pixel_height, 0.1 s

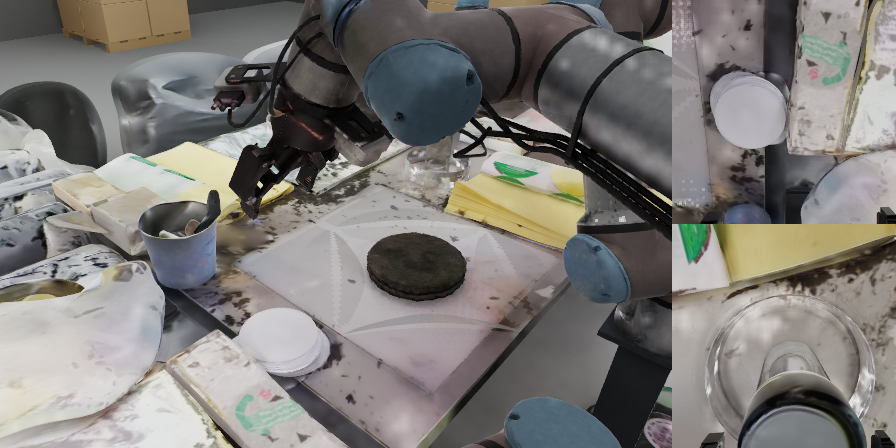R 305 493 1407, -10 99 13, -79 0 -61, 87. L -71 305 565, -33 90 28, -65 0 -76, 88. Camera 669, 0 52 86, 100 -1 0

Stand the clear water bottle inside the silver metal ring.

R452091254501500500501 L276199365
